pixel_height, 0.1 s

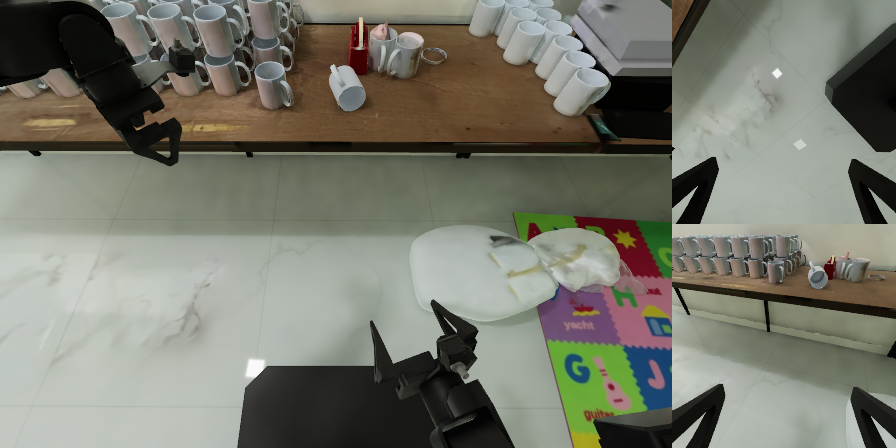R 106 459 102, -31 24 92, 95 2 31, 99. L -279 331 341, -4 100 6, 69 7 -73, 100. Base. Camera 593, 0 87 50, 100 0 0

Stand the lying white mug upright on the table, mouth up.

R405319134 L153139262500500500499 B510502500
